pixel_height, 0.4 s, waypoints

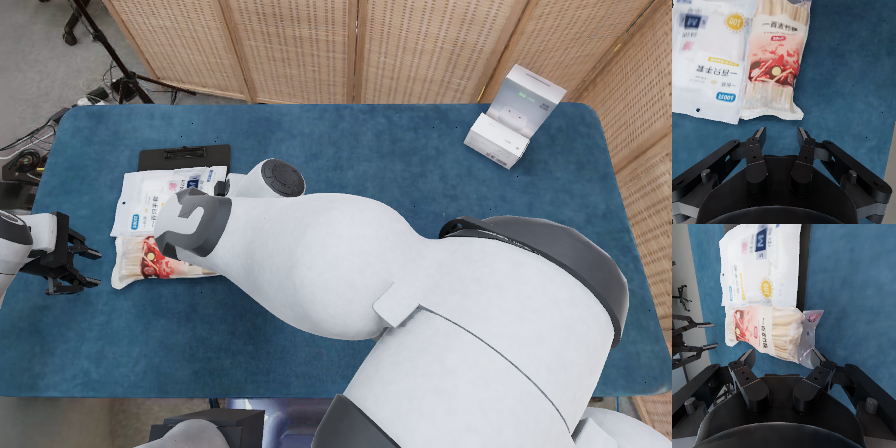R -243 768 250, -52 86 -6, 85 52 10, 85. L -503 776 216, 25 97 4, 21 -2 -98, 50. Camera 837, 0 93 38, 100 0 0

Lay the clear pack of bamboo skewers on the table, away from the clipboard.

R218251074500500501501 L090268066501499500501
